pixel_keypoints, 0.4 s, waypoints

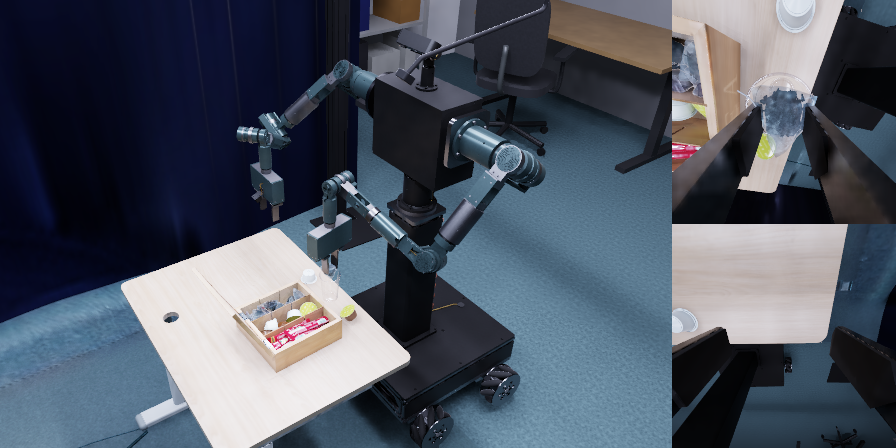R -229 -44 2086, 0 83 56, -55 -47 69, 79. L -19 132 1889, 0 83 56, 68 -41 61, 31. Camera 1300, 0 -83 -56

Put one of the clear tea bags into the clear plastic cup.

R432436500442492498426470502 L495523503500565502490574505
